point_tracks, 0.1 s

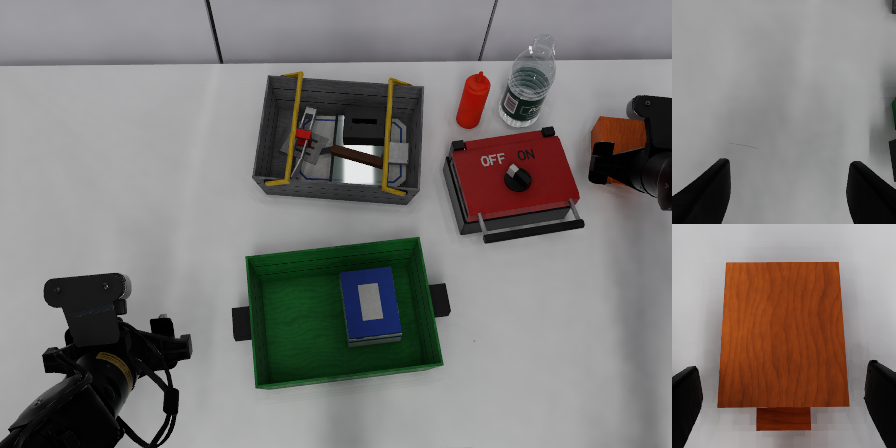R 407 -87 998, 7 -22 97, 99 11 -5, 85. L -224 115 802, -6 -21 98, 100 -9 4, 59. Camera 924, 0 -43 -90
0: (663.6, 174.3, 0.882)
1: (592.8, 156.7, 1.001)
2: (670.2, 164.6, 0.996)
10: (106.2, 372.6, 0.685)
11: (169.5, 324.2, 0.803)
12: (97.7, 331.1, 0.800)

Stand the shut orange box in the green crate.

0: (657.2, 171.5, 0.903)
1: (588.7, 153.2, 1.021)
2: (665.1, 161.1, 1.016)
10: (106.2, 372.6, 0.685)
11: (169.8, 324.1, 0.803)
12: (97.3, 331.1, 0.800)
